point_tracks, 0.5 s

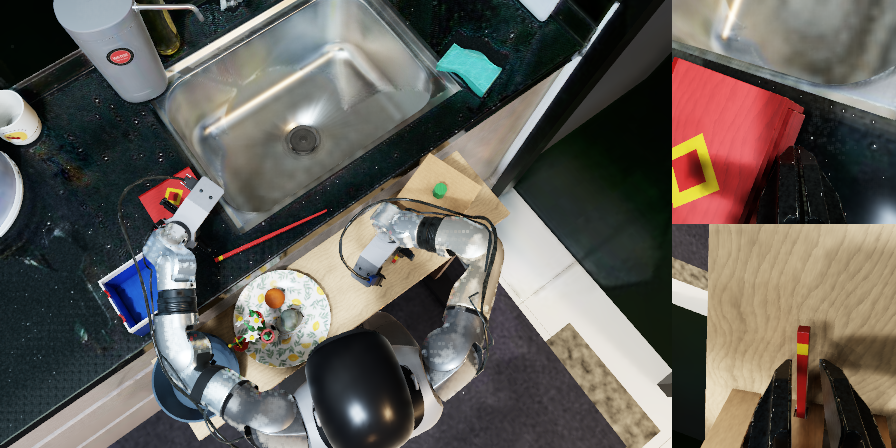R 132 57 1196, 19 38 90, -78 -49 38, 17. L -265 -21 1103, 13 -35 93, 80 59 11, 0. Camera 1070, 0 -30 -95
0: (392.6, 229.9, 1.087)
1: (405.8, 255.6, 1.189)
2: (391.4, 246.6, 1.203)
10: (176.0, 235.4, 0.992)
11: (204.1, 216.0, 1.105)
12: (195.7, 210.0, 1.102)

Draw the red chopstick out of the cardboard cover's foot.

0: (393.1, 230.8, 1.089)
1: (403.1, 254.4, 1.193)
2: (395.3, 249.5, 1.201)
10: (174.5, 234.0, 0.985)
11: (201.9, 213.8, 1.098)
12: (193.3, 207.7, 1.095)
